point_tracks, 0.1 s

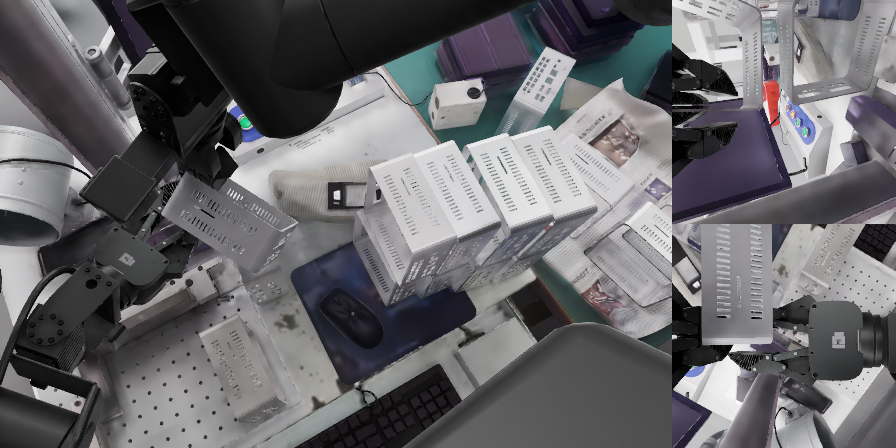R -170 -53 624, -19 32 93, -84 -54 2, 3. L -180 -35 654, 42 -65 63, -85 -53 2, 34. Camera 811, 0 -38 -93
0: (192.2, 135.1, 0.512)
1: (207.8, 186.8, 0.623)
2: (192.3, 177.0, 0.624)
10: (136.9, 260.8, 0.578)
11: (181.3, 185.9, 0.654)
12: (216.0, 207.9, 0.653)

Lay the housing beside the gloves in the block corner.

0: (192.1, 135.3, 0.512)
1: (206.7, 186.2, 0.624)
2: (193.3, 177.7, 0.624)
10: (138.0, 259.4, 0.579)
11: (193.0, 191.8, 0.655)
12: (205.9, 199.9, 0.655)
